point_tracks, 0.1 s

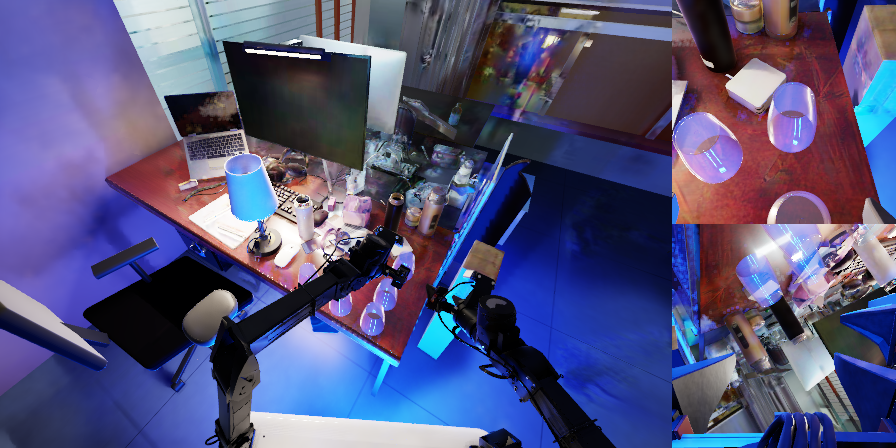R 272 178 697, -21 -31 93, -86 -39 -33, 87. L 141 103 772, 50 -5 86, 79 44 -43, 87. Camera 846, 0 -69 -73
0: (474.4, 323.9, 0.586)
1: (457.3, 299.8, 0.715)
2: (426.7, 286.8, 0.680)
10: (368.9, 268.3, 0.669)
11: (402.5, 269.9, 0.749)
12: (369.7, 251.1, 0.795)

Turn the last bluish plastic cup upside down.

0: (474.4, 323.8, 0.586)
1: (457.4, 299.7, 0.715)
2: (426.6, 286.7, 0.679)
10: (369.0, 267.9, 0.668)
11: (402.9, 269.3, 0.748)
12: (370.1, 250.4, 0.795)
